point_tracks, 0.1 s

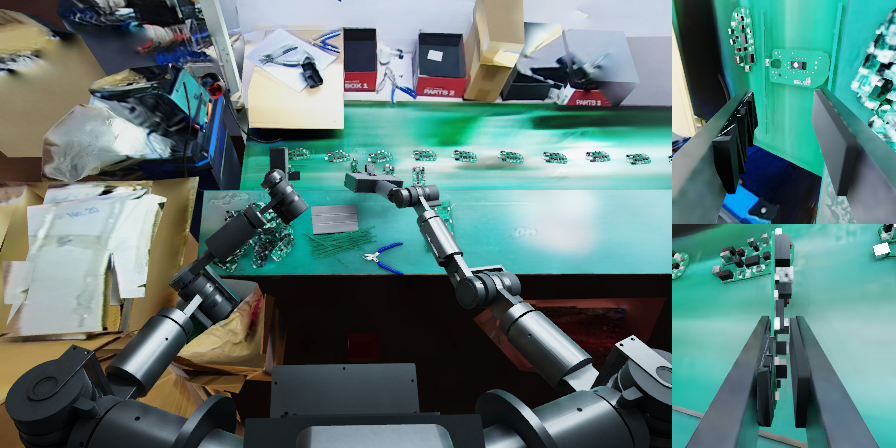R 73 -168 1446, -37 -32 87, 92 0 39, 7. L -162 -154 1330, -2 -16 99, 1 99 16, 30. Camera 1266, 0 -42 -91
0: (373.0, 183.1, 1.341)
1: (353.6, 174.5, 1.440)
2: (360.8, 174.9, 1.451)
10: (279.9, 176.7, 1.212)
11: (284.4, 182.7, 1.334)
12: (284.0, 166.8, 1.326)

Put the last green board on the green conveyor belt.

0: (372.2, 184.5, 1.345)
1: (353.7, 175.9, 1.445)
2: (358.9, 176.1, 1.453)
10: (279.8, 176.7, 1.211)
11: (284.4, 182.8, 1.334)
12: (283.9, 166.7, 1.326)
